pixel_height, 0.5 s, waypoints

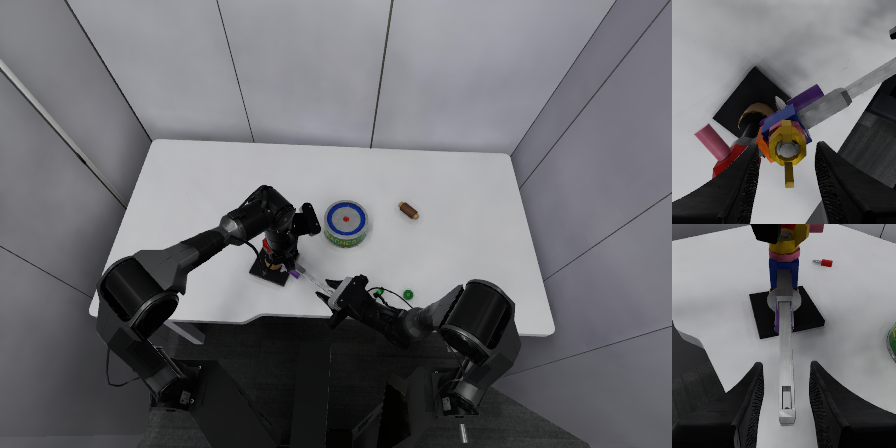R -6 848 298, -72 45 53, 59 -1 81, 28. L -107 783 369, -4 100 7, 37 8 -93, 36. Camera 936, 2 87 49, 100 -2 0

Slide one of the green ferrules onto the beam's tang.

R334294103500500500519 L264248193502483478499
